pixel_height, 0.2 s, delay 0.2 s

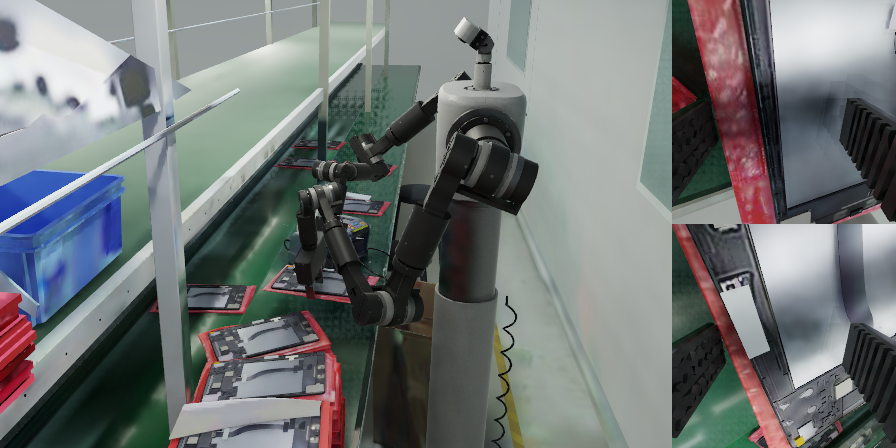R -38 796 1815, -20 91 -37, -43 -42 -80, 63. L -59 797 1673, 8 97 25, 28 -26 92, 64. Camera 930, 0 34 94, 100 0 0

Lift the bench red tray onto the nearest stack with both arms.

R318266142495500503498 L312288139501494500497
